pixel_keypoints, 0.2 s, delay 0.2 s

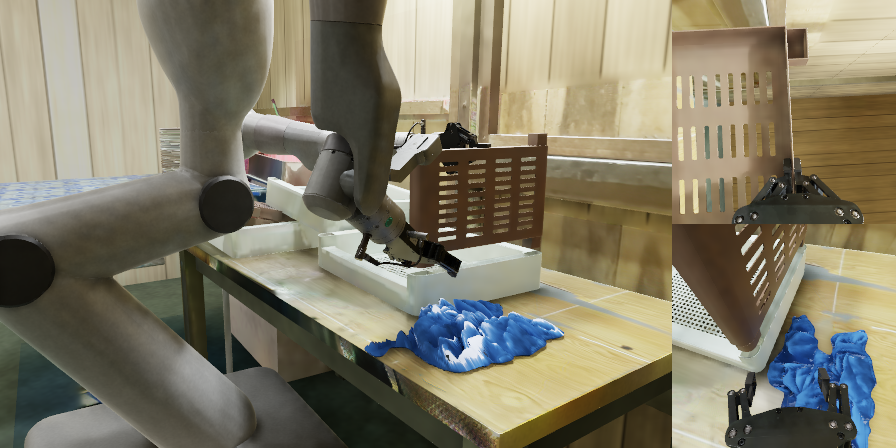R 137 59 784, 53 42 74, 77 12 -62, 70. L 252 -129 903, 81 10 -58, -1 -98 -18, 2. Camera 324, -1 -98 -20

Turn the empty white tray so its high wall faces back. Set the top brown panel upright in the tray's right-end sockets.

R556509500565551502620567498 L582395499645389499645404498
